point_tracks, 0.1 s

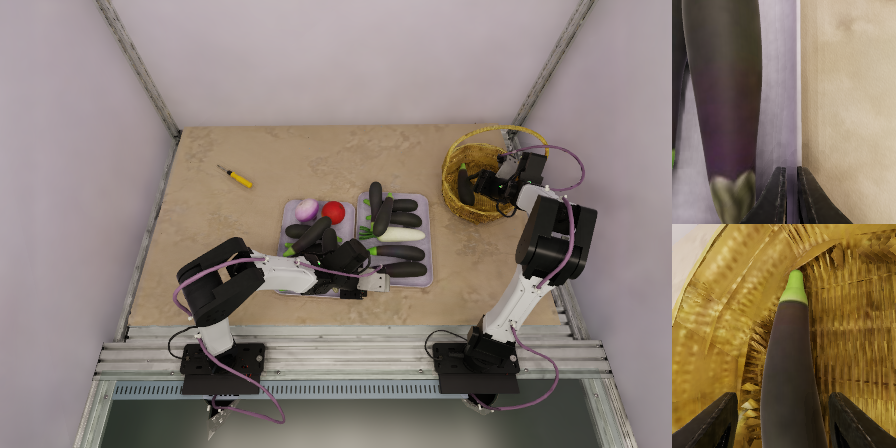R 409 -120 1071, -31 -26 91, 86 33 39, 50. L 90 157 984, 60 23 77, -6 97 -24, 9. Camera 954, -1 -49 -87
0: (506.5, 190.2, 0.961)
1: (467.6, 178.5, 1.058)
2: (484.7, 187.4, 1.085)
10: (343.3, 277.4, 0.892)
11: (369.3, 288.0, 0.980)
12: (369.7, 277.1, 0.987)

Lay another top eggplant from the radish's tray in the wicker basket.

0: (499.3, 191.9, 0.887)
1: (468.2, 173.4, 0.991)
2: (489.4, 183.9, 1.005)
10: (341.9, 278.2, 0.895)
11: (367.1, 289.1, 0.984)
12: (367.5, 280.3, 0.991)
